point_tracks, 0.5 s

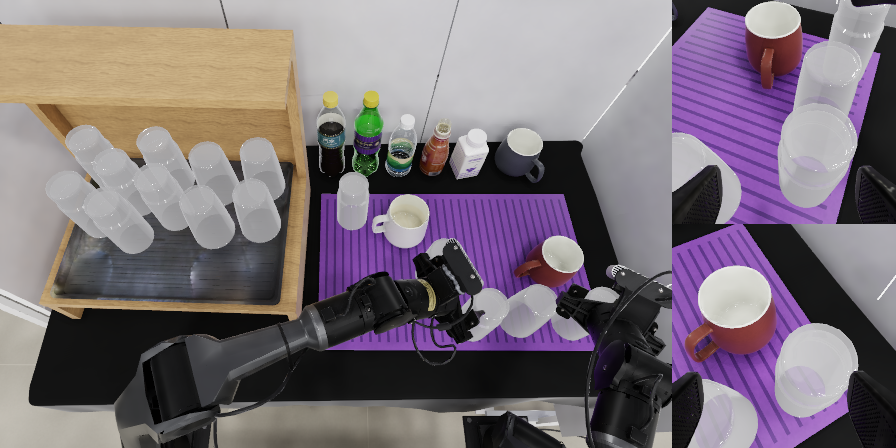R 423 128 686, 36 -21 91, 86 45 -24, 76. L 210 114 699, 71 6 70, 37 82 -44, 70. Camera 865, -1 -46 -89
0: (616.8, 337.1, 0.577)
1: (569.7, 288.9, 0.697)
2: (630.1, 318.5, 0.674)
10: (423.3, 298.1, 0.614)
11: (478.8, 318.8, 0.679)
12: (451.2, 269.7, 0.719)

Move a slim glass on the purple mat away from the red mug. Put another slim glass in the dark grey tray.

0: (623.7, 336.6, 0.591)
1: (579.7, 291.0, 0.712)
2: (637.9, 324.2, 0.686)
10: (439.7, 305.2, 0.621)
11: (493.7, 325.9, 0.684)
12: (466.8, 276.5, 0.724)
